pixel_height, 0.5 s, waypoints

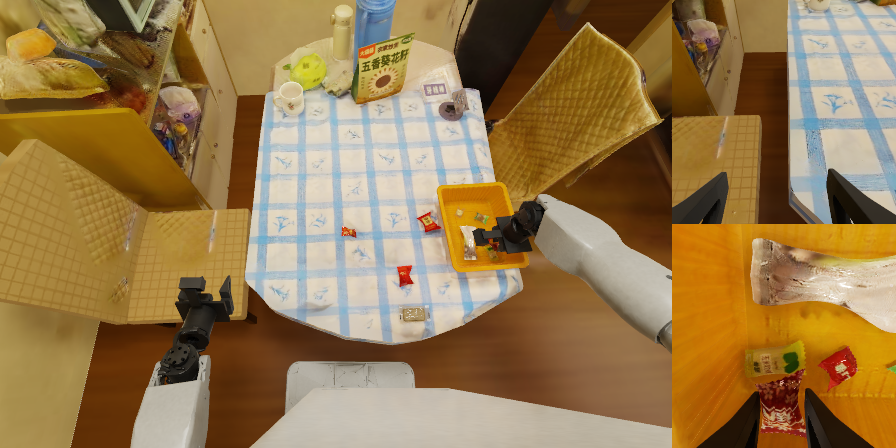R 469 897 323, 0 100 0, -10 1 99, 27. L -284 771 188, 0 47 89, 100 0 0, 61. Base. Head 0 66. Camera 959, 0 92 40, 100 0 0

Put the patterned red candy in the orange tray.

R497247043500500500495 L215281188500500500501 B500500500 E500500
